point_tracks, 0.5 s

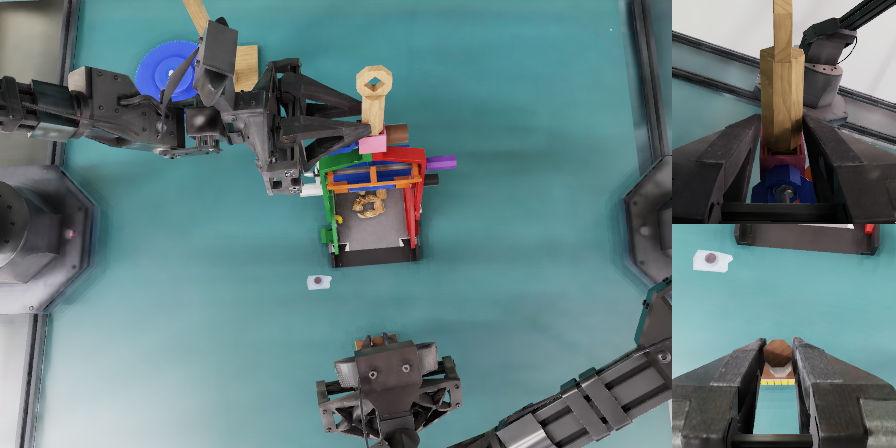R 50 143 697, -10 -52 85, 98 -19 0, 14. L 25 -110 611, 100 -6 -6, 2 86 -52, 21. Camera 792, -5 -22 -97
0: (397.0, 424.2, 0.595)
1: (364.0, 345.5, 0.697)
2: (391.4, 340.2, 0.697)
10: (246.9, 126.8, 0.617)
11: (360.5, 134.4, 0.600)
12: (358.9, 104.6, 0.621)

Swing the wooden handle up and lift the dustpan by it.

0: (396.5, 423.1, 0.607)
1: (369.9, 344.4, 0.708)
2: (386.1, 341.4, 0.708)
10: (247.0, 126.8, 0.617)
11: (360.1, 126.4, 0.605)
12: (359.4, 111.9, 0.616)
